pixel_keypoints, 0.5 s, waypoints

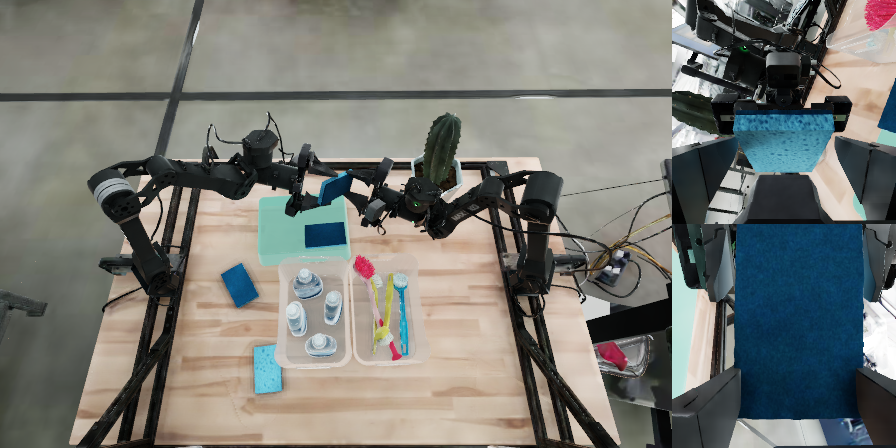R 29 -100 891, -91 -39 16, 19 -71 -67, 54. L -13 -84 860, 97 23 5, -20 71 67, 79. Camera 928, -1 -42 -91

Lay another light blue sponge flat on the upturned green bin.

R557465496509454496513423505 L406451448456477490463435468
